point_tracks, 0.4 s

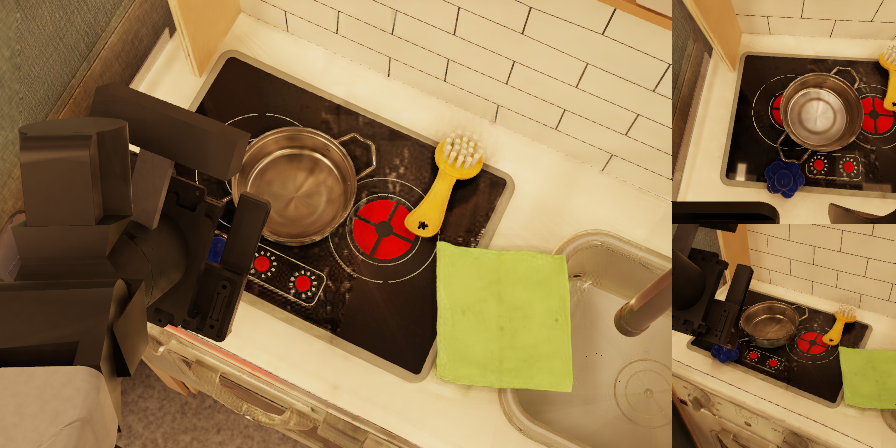R -114 32 724, 23 -26 94, 92 36 -12, 74. Camera 766, 0 -33 -94
0: (109.1, 326.1, 0.611)
1: (123.8, 244.7, 0.730)
2: (239.5, 291.6, 0.718)

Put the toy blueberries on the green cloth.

0: (121.9, 322.6, 0.627)
1: (130.0, 244.0, 0.745)
2: (245.2, 285.6, 0.735)
